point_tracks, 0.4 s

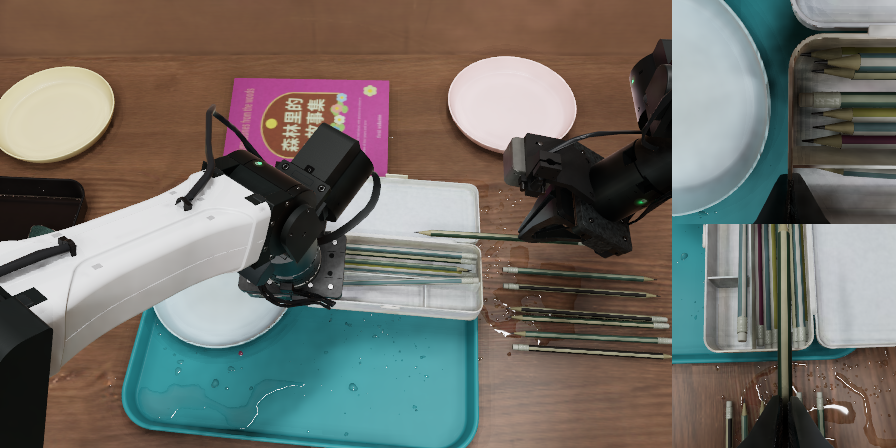R 205 9 663, -52 42 74, 12 -82 55, 5. L -39 64 710, 4 31 95, 100 7 -6, 2. Camera 729, -4 -52 -85
0: (630.3, 178.3, 0.574)
1: (531.8, 242.4, 0.656)
2: (530.7, 222.7, 0.670)
10: (290.3, 252.9, 0.595)
11: (311.2, 281.8, 0.709)
12: (291.7, 280.3, 0.710)

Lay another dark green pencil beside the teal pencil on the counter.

0: (696.4, 166.7, 0.588)
1: (590.7, 228.9, 0.671)
2: (588.1, 212.2, 0.682)
10: (290.5, 253.0, 0.595)
11: (310.3, 281.8, 0.709)
12: (292.6, 280.5, 0.710)
